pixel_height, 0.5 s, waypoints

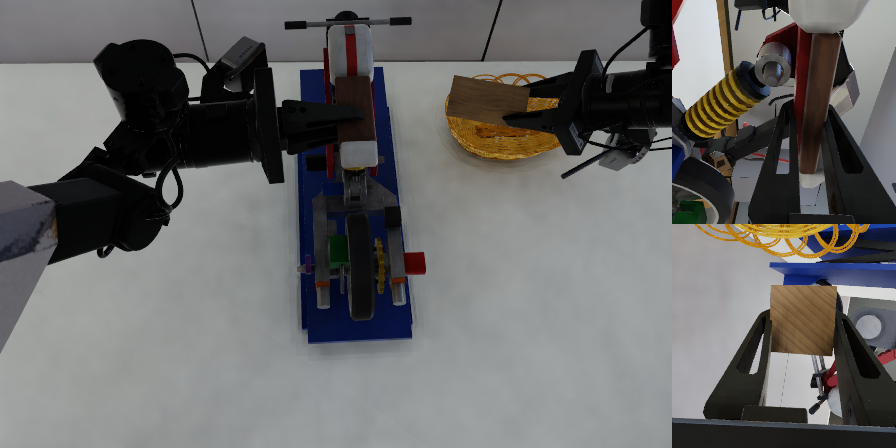R 213 565 436, -71 59 39, -42 10 -90, 37. L 11 459 335, 99 1 12, 1 -100 7, 16. Camera 684, 0 89 45, 100 0 0

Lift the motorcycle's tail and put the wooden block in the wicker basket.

R548091109510492484489 L348126222504499500484
